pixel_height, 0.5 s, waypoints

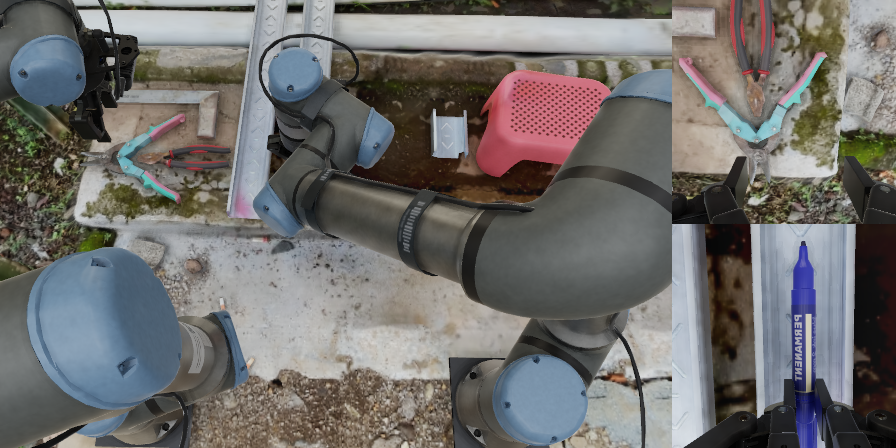R -70 898 474, -2 100 9, 100 2 -5, 15. L -399 758 478, -6 100 -7, 3 -7 -100, 66. Camera 973, -1 93 36, 100 1 0

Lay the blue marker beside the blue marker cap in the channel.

R307165055500500500485 L107122215500500500501
